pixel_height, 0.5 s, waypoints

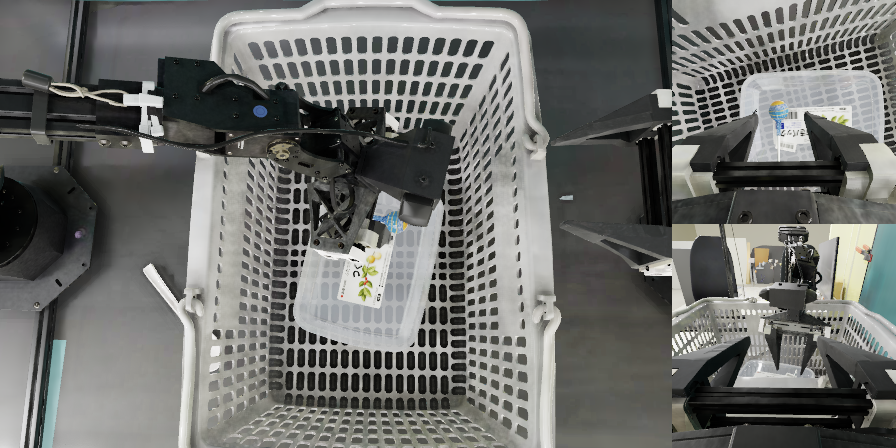R 179 482 153, -100 -9 2, 3 -2 100, 66. L 27 635 169, 45 88 -12, -26 0 -97, 49. Camera 793, -5 97 24, 100 5 0

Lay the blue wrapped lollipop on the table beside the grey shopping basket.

R579181312500500500500 L397224096498505496501
